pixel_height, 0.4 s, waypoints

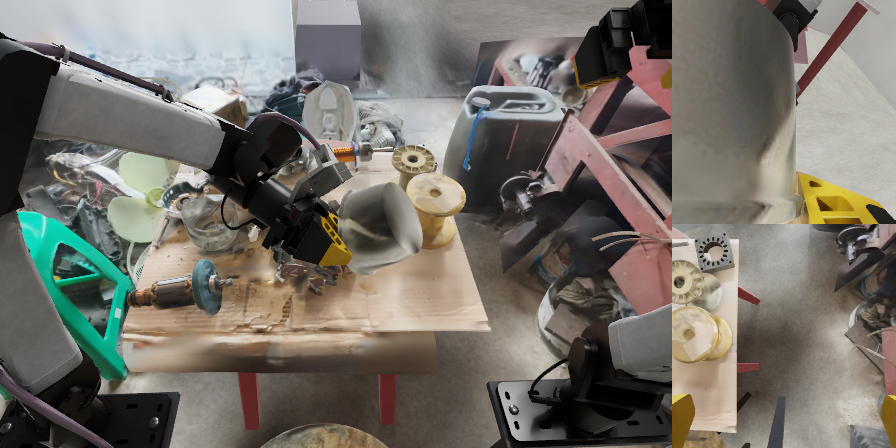R 347 230 438, -3 88 48, 100 1 4, 94. L 15 404 311, 82 27 -50, -32 -50 -80, 8. Camera 551, 1 75 67, 100 -1 0

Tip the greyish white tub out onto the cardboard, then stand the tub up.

R630078321 L351249142563535538492
